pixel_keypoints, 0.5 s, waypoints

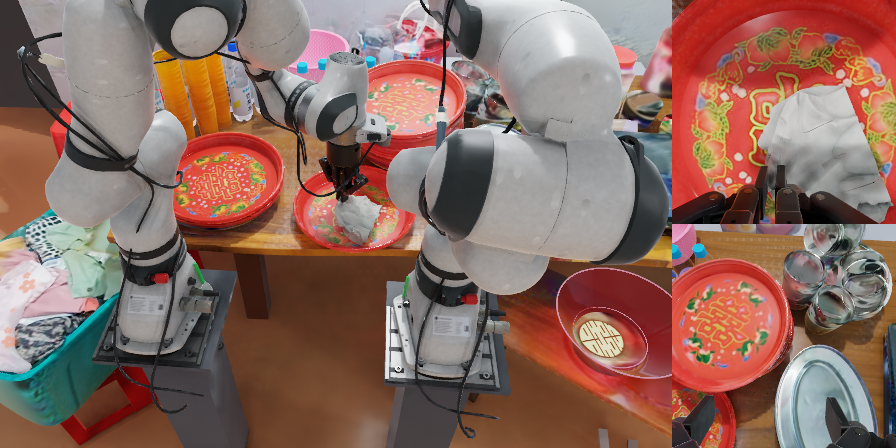R 285 -343 1044, 5 24 97, 100 2 -5, 89. L 15 -67 1247, -1 70 72, 73 50 -47, 11. Camera 914, 0 -70 -72

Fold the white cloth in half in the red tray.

L499402516503463517496457513
